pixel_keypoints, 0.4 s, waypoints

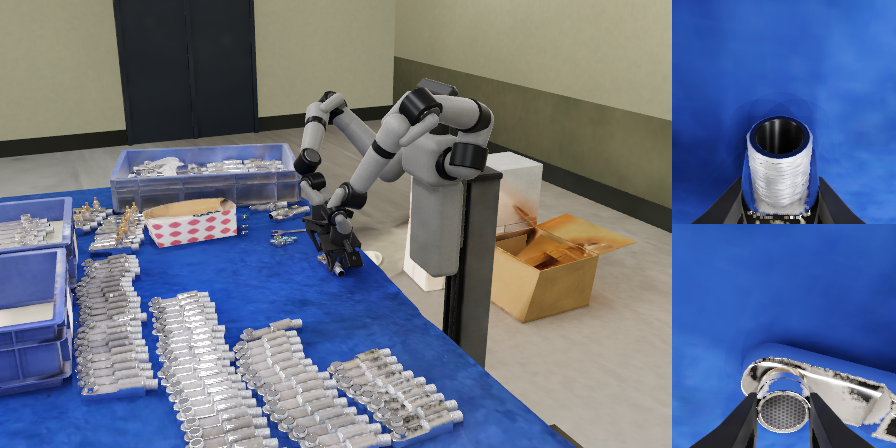R -37 71 1963, 4 97 25, 69 15 -71, 22. L 0 117 1889, -13 81 57, -92 13 -38, 28. Camera 780, 0 -94 -34

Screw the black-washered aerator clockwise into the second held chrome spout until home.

R486479500484538498491541502 L506511500494564501506561499
